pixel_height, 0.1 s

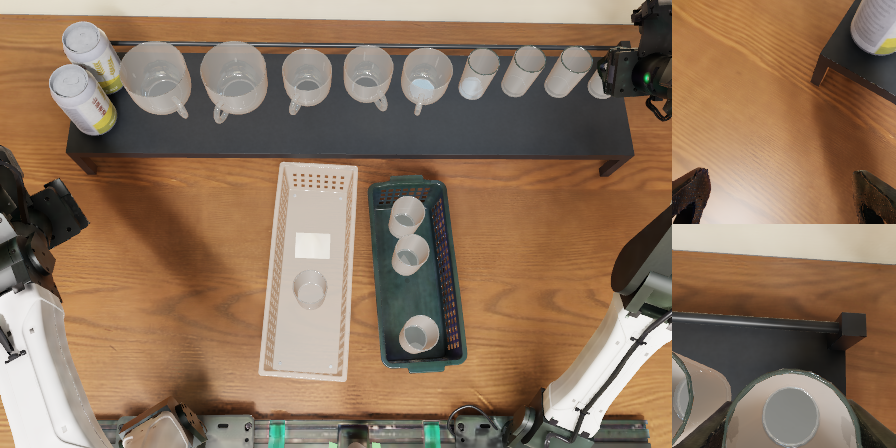R 469 760 518, -5 76 64, 100 -1 9, 50. L -375 708 246, -33 77 54, 85 0 52, 70. Camera 928, 3 95 31, 100 -3 0

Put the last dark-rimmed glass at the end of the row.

R613069147497501501486 L036212220500500500501
